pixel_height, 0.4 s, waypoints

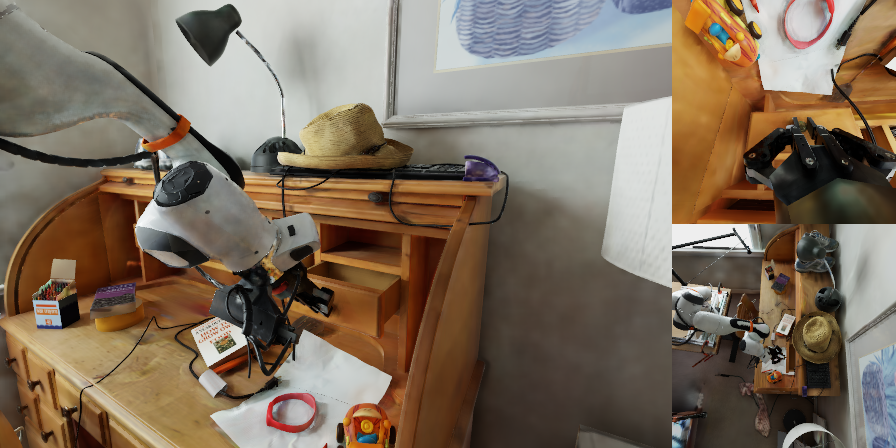R -27 271 563, 43 71 56, -79 -1 61, 22. Camera 464, 0 20 98, 100 0 0

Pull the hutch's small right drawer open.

R318310193499500499478
